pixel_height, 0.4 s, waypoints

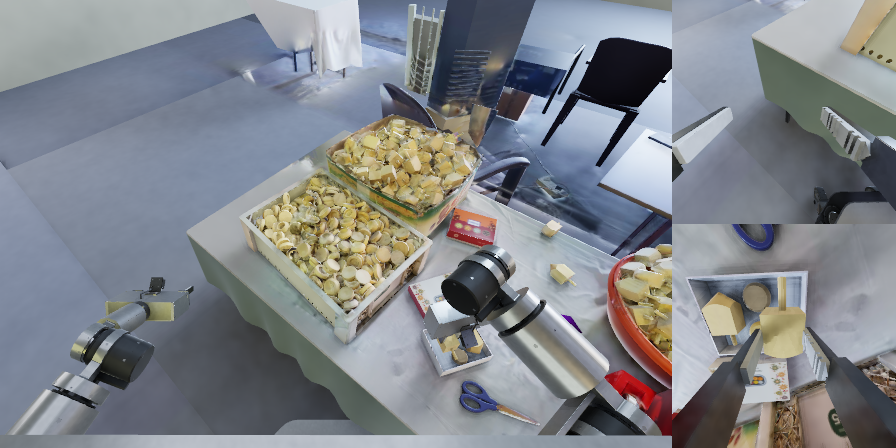R 257 722 295, 1 100 -1, -97 1 -25, 33. L -428 737 428, -1 67 74, 100 2 0, 78. Base. Camera 812, 0 75 67, 100 1 0

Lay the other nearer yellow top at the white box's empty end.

R444339078500497500485 L174290076 B500500500
